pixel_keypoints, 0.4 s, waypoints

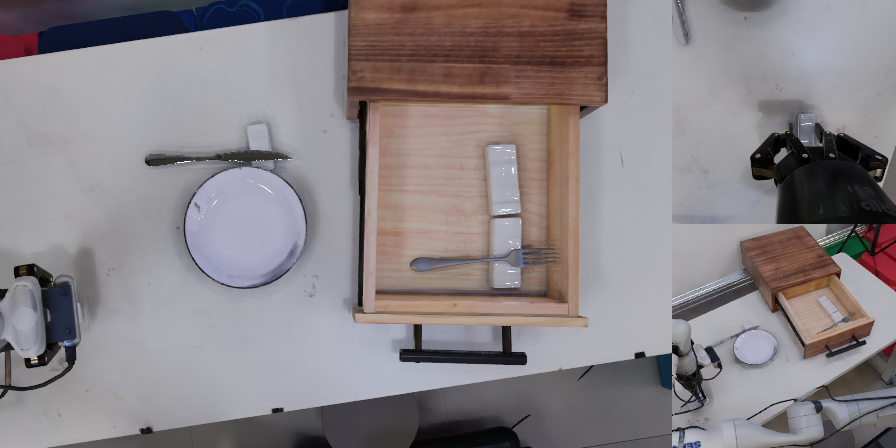R -408 129 965, 1 6 100, 15 99 -6, 45. Camera 1003, 0 -7 -100

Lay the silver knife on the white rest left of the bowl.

R251515481280487484284557483
